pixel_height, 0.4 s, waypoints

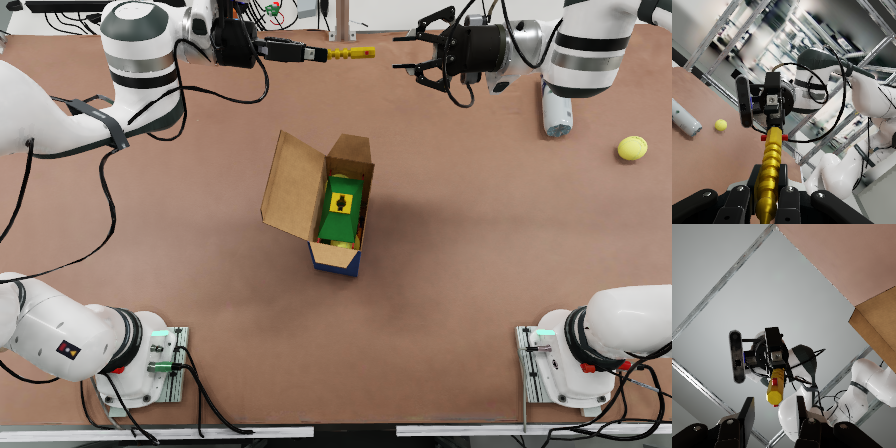R 102 550 525, -100 2 -3, 3 70 -71, 40. L -35 544 517, 99 10 -8, 1 -67 -74, 19. Camera 1039, -1 94 35, 100 1 0

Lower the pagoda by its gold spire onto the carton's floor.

R402051498501501503501 L320057498501500500481
